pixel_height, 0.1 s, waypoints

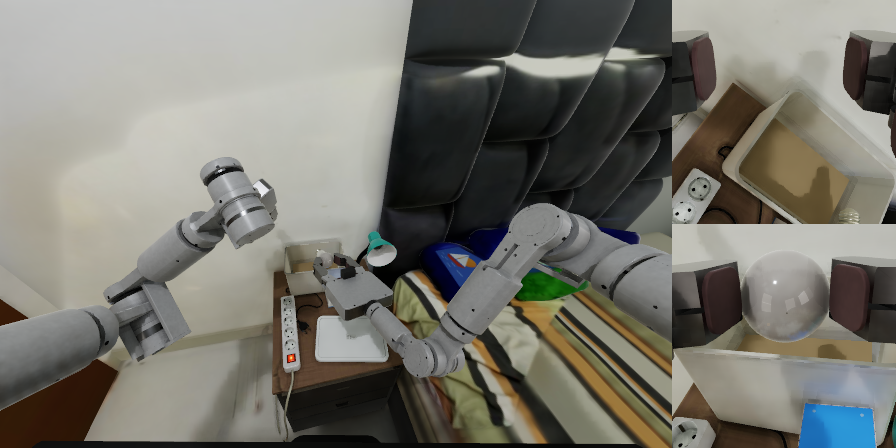R -30 607 583, -43 27 86, 90 16 40, 47. L -264 496 632, -18 75 63, 67 -37 64, 88. Base. Camera 850, 0 61 80, 100 0 0

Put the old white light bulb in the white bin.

R327257239489495488499 L261227354500500500499 B500500500
